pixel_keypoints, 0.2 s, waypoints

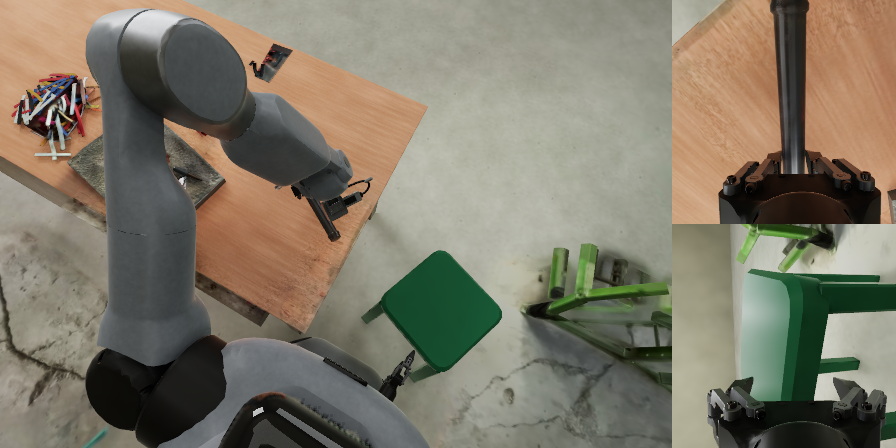R 222 411 1182, 55 -53 64, -25 63 73, 89. L -76 -93 977, -19 0 98, -87 46 -17, 27. Camera 1697, 0 -36 -93

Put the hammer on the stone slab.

R554745500579687497564709503 L476439498466448500473443496
